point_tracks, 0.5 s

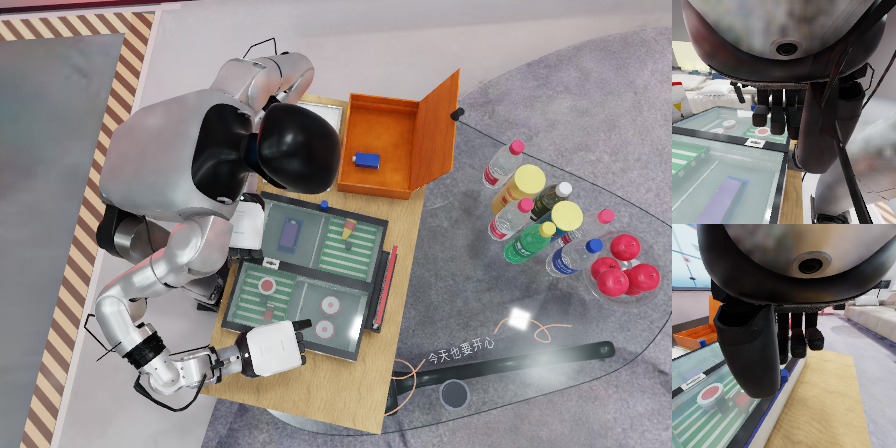R -99 221 1162, 5 2 100, 94 -32 -4, 33, tips 6 89 208, -10 171 200, -14 78 131, -32 79 122, -52 87 116. L -216 56 1220, -47 29 83, 18 -90 41, 35, tips -56 -92 194, -71 -175 185, -50 -79 119, -66 -79 108, -83 -83 96. Camera 1457, 0 -27 -96
0: (277.6, 344.6, 1.043)
1: (274.4, 337.7, 1.164)
2: (299.2, 329.3, 1.161)
3: (0.006, 0.089, 0.208)
4: (-0.010, 0.171, 0.200)
5: (-0.014, 0.078, 0.131)
6: (-0.032, 0.079, 0.122)
7: (-0.052, 0.087, 0.116)
10: (254.0, 235.2, 1.120)
11: (237.3, 238.9, 1.232)
12: (230.9, 262.6, 1.209)
13: (-0.056, -0.092, 0.194)
14: (-0.071, -0.175, 0.185)
15: (-0.050, -0.079, 0.119)
16: (-0.066, -0.079, 0.108)
17: (-0.083, -0.083, 0.096)

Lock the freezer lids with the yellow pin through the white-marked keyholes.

0: (277.7, 344.5, 1.043)
1: (273.5, 338.0, 1.164)
2: (300.1, 329.0, 1.161)
4: (-0.010, 0.170, 0.199)
7: (-0.051, 0.087, 0.115)
10: (244.6, 242.2, 1.137)
11: (237.7, 242.2, 1.255)
12: (231.1, 266.1, 1.238)
13: (-0.056, -0.093, 0.195)
